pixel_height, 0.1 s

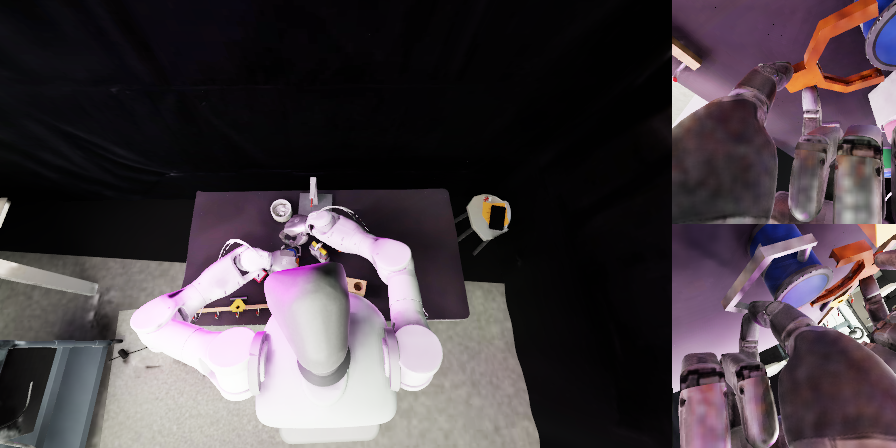R -182 1206 382, -32 88 -35, 76 2 -65, 0, tips -34 -91 188, -33 -99 190, -24 -81 96, -2 -80 90, 17 -88 80. L -168 1201 256, 3 100 0, 95 -2 31, 16, tips -40 83 185, -40 115 191, -24 86 93, -4 87 86, 15 92 76. Camera 1267, 1 93 36, 100 -2 0

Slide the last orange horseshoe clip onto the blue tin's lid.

R288245060500500500500t500500500i500500500r500500500l500500500 L290272067501499500484t500500500r500500500
